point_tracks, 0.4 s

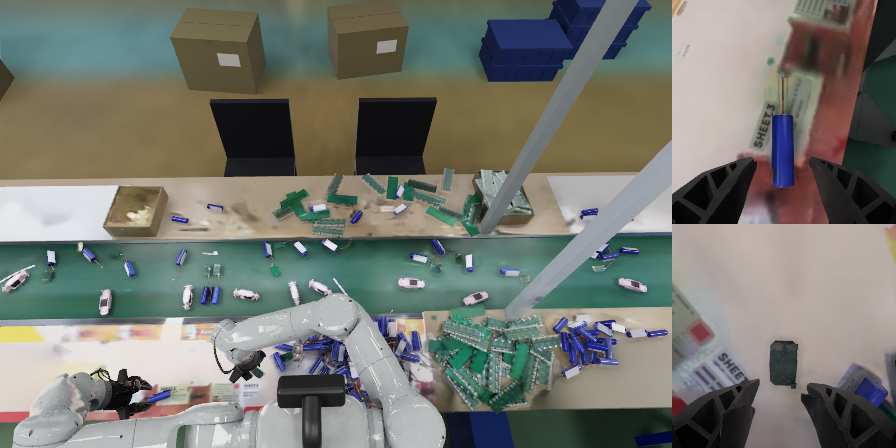R -252 462 1247, 7 60 80, 57 -68 46, 36. L -566 522 1196, 40 38 83, 32 79 -52, 39. Camera 1340, 1 -56 -83
0: (246.7, 357.8, 1.151)
1: (250.2, 377.7, 1.234)
2: (262.0, 362.7, 1.260)
10: (114.8, 395.4, 1.096)
11: (149.9, 406.3, 1.181)
12: (148.4, 386.4, 1.211)

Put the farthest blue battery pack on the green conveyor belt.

10: (109.1, 396.8, 1.095)
11: (144.3, 408.1, 1.179)
12: (143.0, 387.9, 1.211)
